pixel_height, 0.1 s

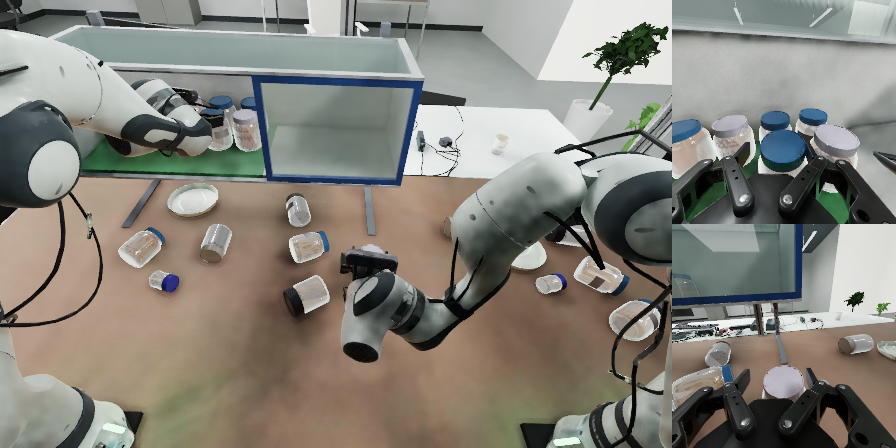R 118 688 584, 16 27 95, 99 2 -17, 88. L -378 464 931, 23 28 93, 97 -1 -23, 88. Camera 822, 2 71 71, 100 -3 0

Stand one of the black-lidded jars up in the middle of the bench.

R376250166495502495500 L203121361492503502501
